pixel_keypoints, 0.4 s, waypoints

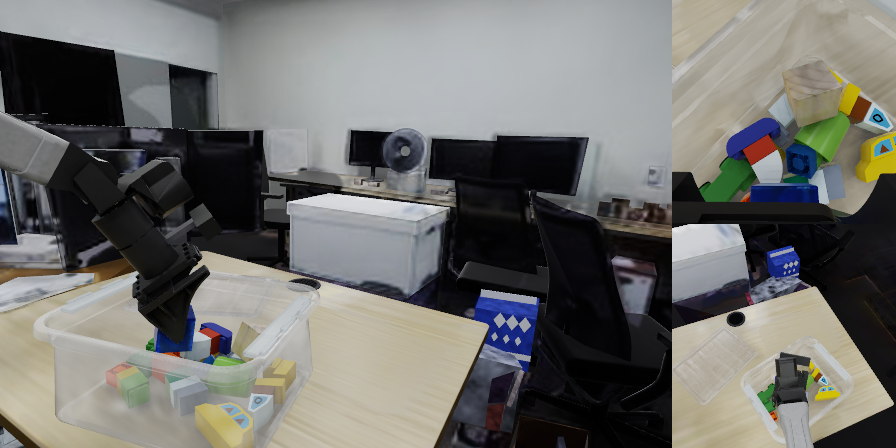R -243 155 595, 44 78 44, 44 24 -87, 46. Camera 401, 3 -97 -23

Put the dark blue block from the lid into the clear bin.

R281575494331645509336689468
